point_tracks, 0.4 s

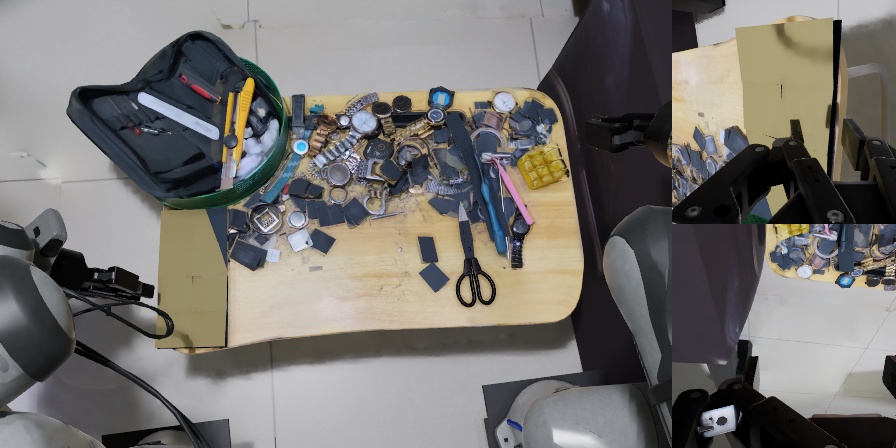R 347 -126 861, -5 -28 96, -99 16 -1, 88. L -313 109 1181, 69 27 68, -72 17 67, 34. Camera 1222, 0 -24 -97
0: (685.9, 132.4, 0.746)
1: (678.9, 108.8, 0.861)
2: (588.2, 123.1, 0.860)
10: (70.6, 275.7, 1.100)
11: (131.2, 294.3, 1.199)
12: (149.7, 290.5, 1.163)

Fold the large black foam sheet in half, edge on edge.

10: (34.3, 266.4, 1.047)
11: (101.0, 286.8, 1.146)
12: (119.0, 282.6, 1.110)
